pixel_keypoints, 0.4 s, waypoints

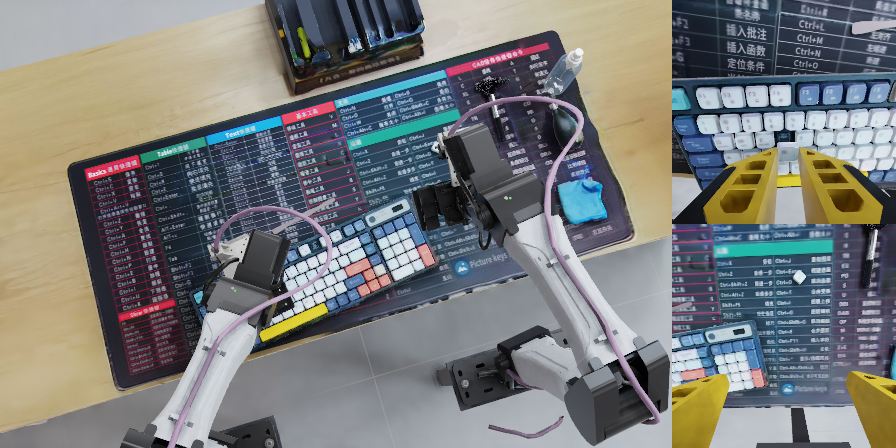R 185 -42 1119, -9 -9 99, 96 -27 7, 94. L -122 118 1171, -3 6 100, 91 -41 5, 16. Camera 1223, 0 -22 -98

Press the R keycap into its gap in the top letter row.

R644466500586475500657444500 L419610517433607515415619514
